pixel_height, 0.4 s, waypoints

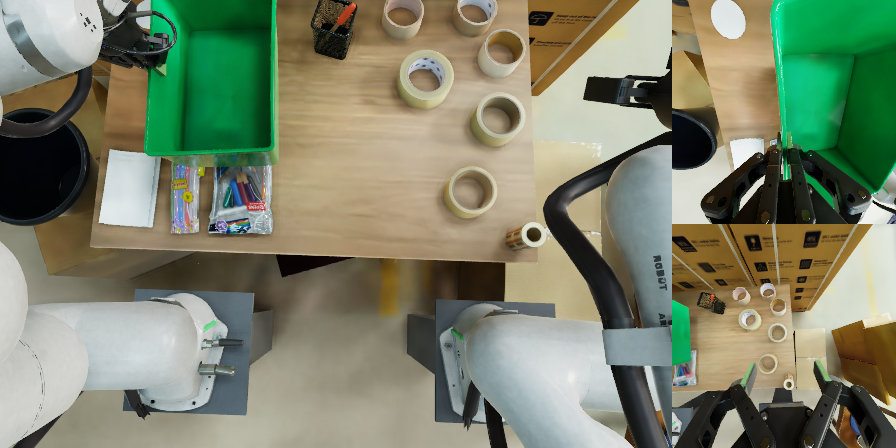R 373 564 266, 1 88 48, 100 1 -5, 85. L -321 779 409, 16 99 3, 99 -16 2, 5. Camera 957, 0 99 16, 100 0 0

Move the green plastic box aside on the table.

L154028165496505503496
